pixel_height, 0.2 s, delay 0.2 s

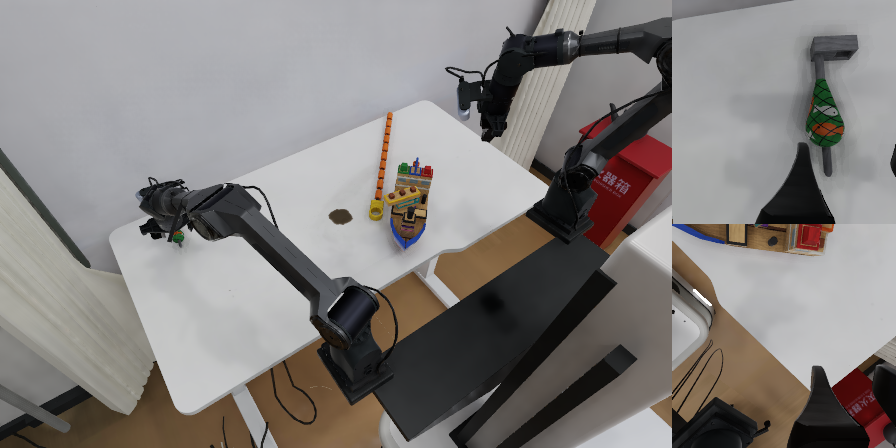R 354 626 815, 5 98 20, 9 -20 97, 38. L -424 862 706, -18 91 38, 91 1 42, 60. Camera 932, 0 77 64, 100 0 0

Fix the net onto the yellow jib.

R486130307500500500499 L174231065501498501501
